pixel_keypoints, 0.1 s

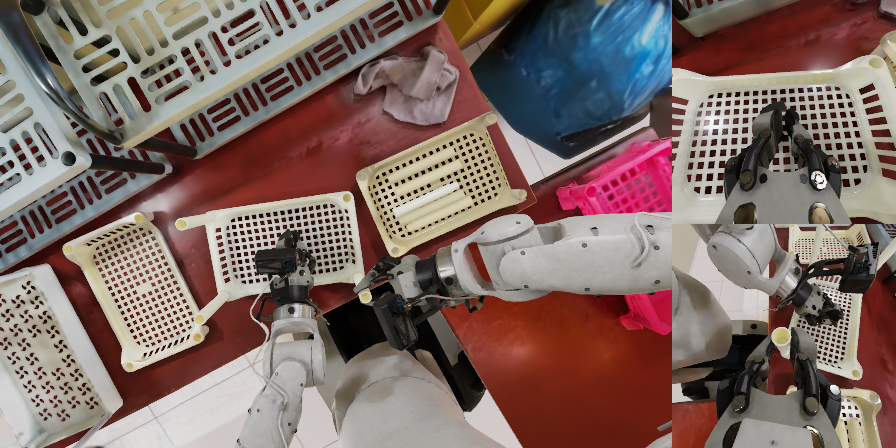R 46 118 588, -80 31 51, -41 -91 -8, 20. L -89 25 701, -8 -89 45, 100 -9 0, 0. Camera 733, 0 10 -100

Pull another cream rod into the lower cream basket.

R597588431530622435525605438 L458604511462520514452522514
